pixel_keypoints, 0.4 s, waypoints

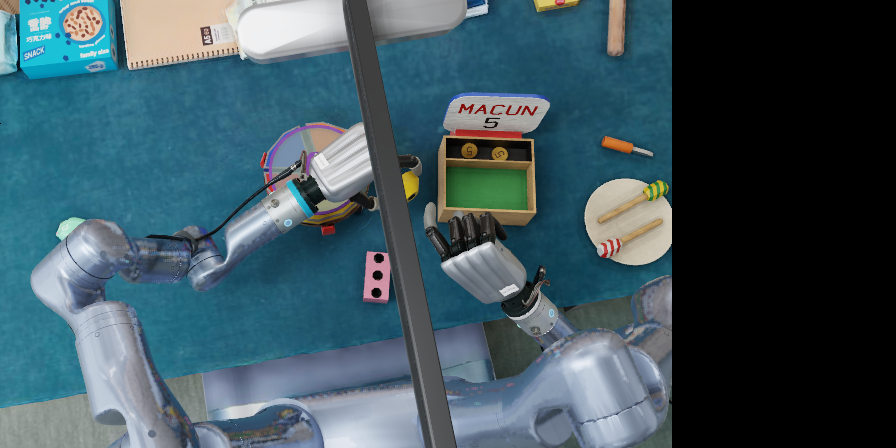R 155 -14 1044, -44 -69 57, -67 -17 -72, 55, tips -12 94 129, -22 136 148, -29 85 92, -45 83 82, -60 78 70. L 95 -55 1080, 74 31 60, 62 -67 -41, 51, tips -1 88 124, 15 129 146, 19 66 66, 34 65 59, 50 71 53. Camera 1221, 0 -29 -96

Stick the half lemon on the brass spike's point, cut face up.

R680573498647487500615471495t500500500i500499500 L500393464558403497528433491t500499501i500500500
